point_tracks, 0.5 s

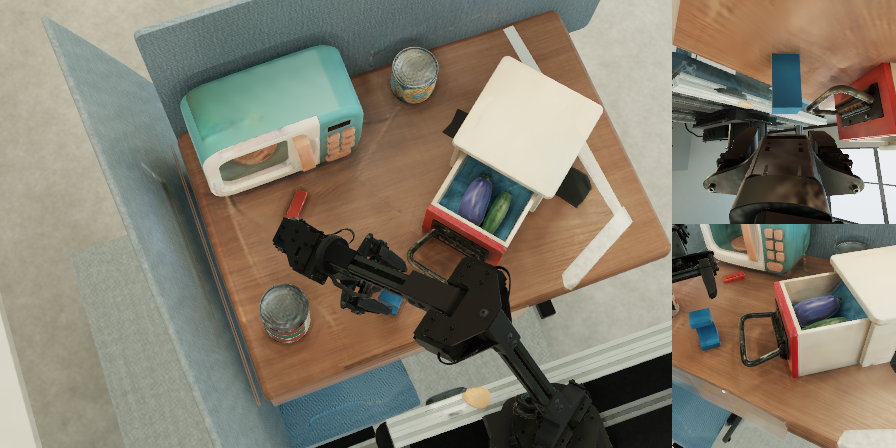R 66 80 1204, 77 43 47, 35 -90 26, 48. Camera 1266, 0 -29 -96
0: (314.5, 247.6, 1.148)
1: (379.3, 312.3, 1.195)
2: (397.4, 262.9, 1.213)

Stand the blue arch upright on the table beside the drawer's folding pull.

0: (318.1, 242.0, 1.163)
1: (377.6, 311.8, 1.208)
2: (399.5, 264.3, 1.226)
